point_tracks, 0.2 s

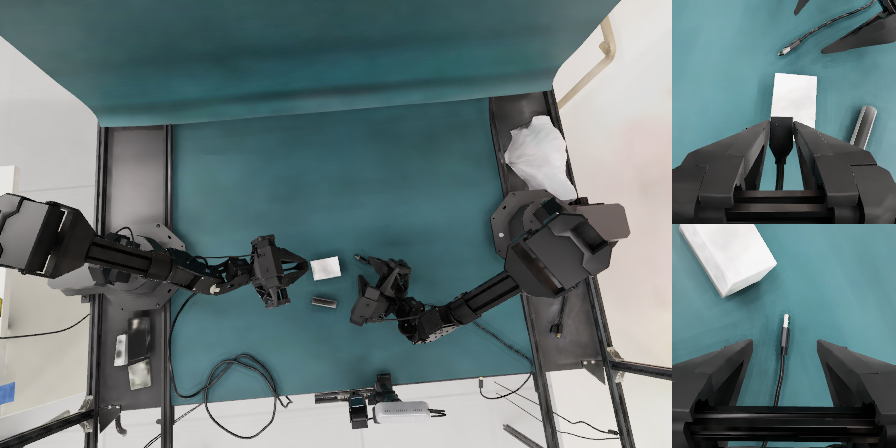R 71 109 961, -48 -51 71, 38 -85 -35, 49. L -78 94 922, 77 -7 63, 26 94 -21, 16. Camera 1007, -1 -22 -98
0: (396.7, 304.4, 0.876)
1: (360.4, 282.7, 0.974)
2: (372.6, 258.6, 0.949)
10: (252.5, 274.3, 0.847)
11: (303.0, 274.1, 0.919)
12: (299.1, 258.5, 0.926)

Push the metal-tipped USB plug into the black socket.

0: (395.4, 302.3, 0.880)
1: (360.2, 279.5, 0.976)
2: (370.6, 258.8, 0.955)
10: (252.5, 274.3, 0.847)
11: (302.1, 270.6, 0.920)
12: (300.0, 261.9, 0.924)
